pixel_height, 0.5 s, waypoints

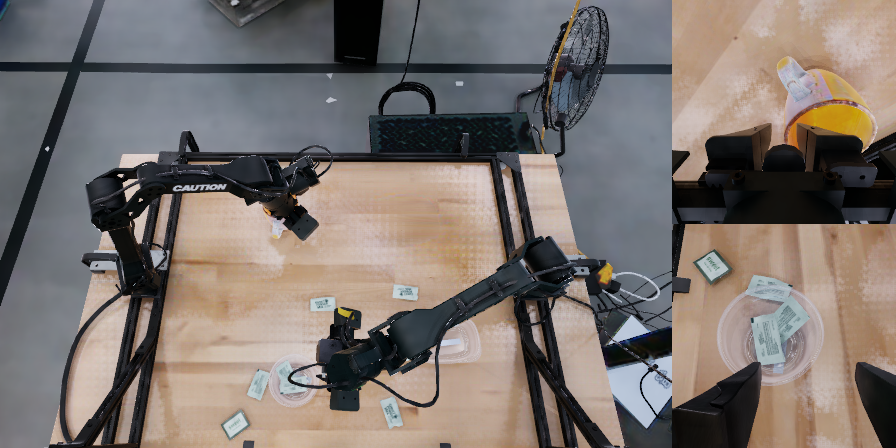R -25 895 117, -63 77 3, 5 0 100, 49. L -104 946 460, 19 97 18, -70 1 72, 24. Camera 1039, 0 91 42, 100 0 0

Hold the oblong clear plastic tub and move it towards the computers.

R323361143500500500501 L257210178500500501526
